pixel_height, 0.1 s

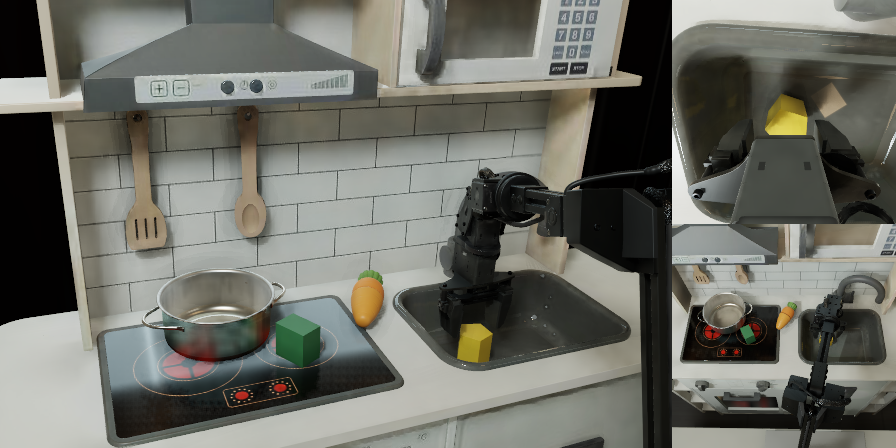R 173 400 689, -1 100 0, 91 1 41, 51. Camera 455, 1 38 92, 100 -3 0

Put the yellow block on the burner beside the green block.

R474336035499500500501
